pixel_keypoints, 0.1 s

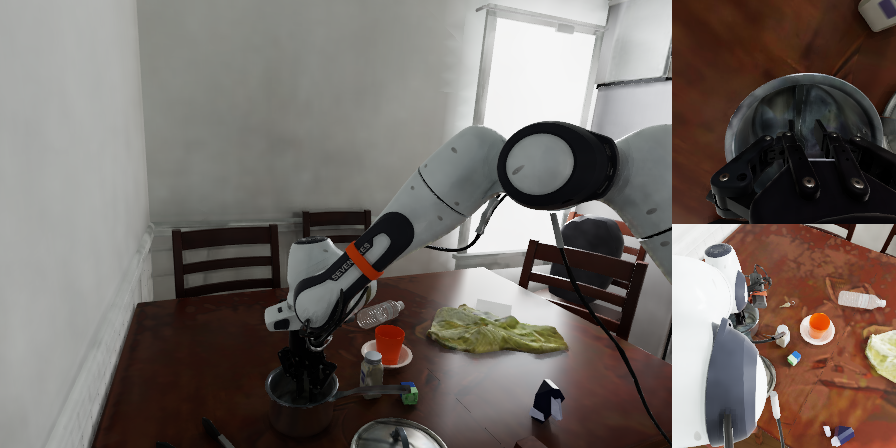R -64 367 841, -3 97 25, 87 14 -47, 30. Camera 602, 5 -97 -22

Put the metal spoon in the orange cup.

R471687510460751513482764510
